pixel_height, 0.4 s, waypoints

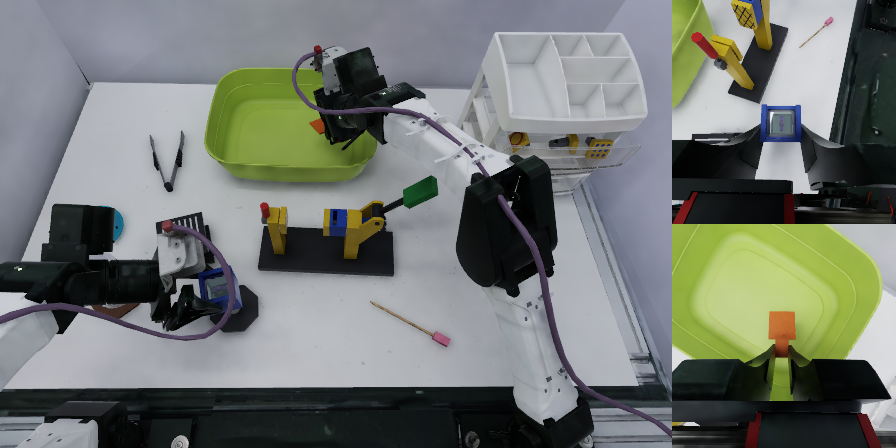R 10 609 559, -37 68 63, 86 1 50, 19. L -174 586 209, 83 51 23, 28 -1 -96, 54. Camera 704, 2 87 49, 100 -3 0

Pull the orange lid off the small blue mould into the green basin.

R329140058498502498481 L213290118500500500459
